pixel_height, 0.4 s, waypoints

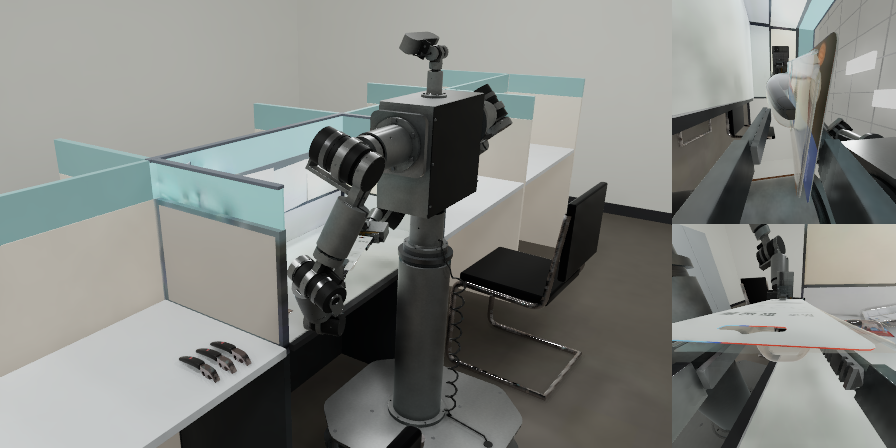R 75 767 1875, -31 15 -94, -95 5 32, 59. L 33 779 1739, 36 -15 92, -9 -99 -12, 24. Camera 906, 0 34 94, 100 0 0

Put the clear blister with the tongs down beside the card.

R357247138501501500501 L346266127500499500499
